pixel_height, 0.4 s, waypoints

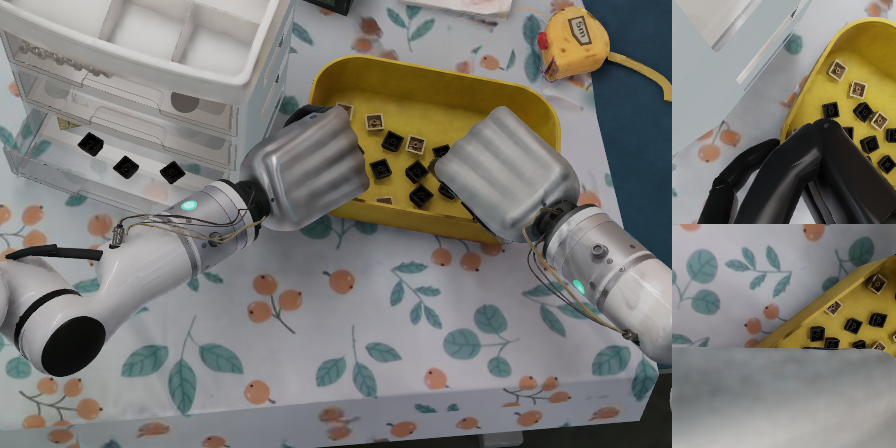R 213 790 388, -9 99 8, -70 -12 70, 14, tips -9 99 109, -27 114 136, -27 80 81, -39 88 64, -56 85 55. L 65 818 430, 4 92 38, 92 -19 35, 2, tips 2 100 106, 23 107 136, 24 80 83, 37 88 66, 53 88 56. Camera 866, 10 90 41, 99 -11 0

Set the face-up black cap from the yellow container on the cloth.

R368304066498447497492t500500500i500501500 L307169048500500500498t500500500
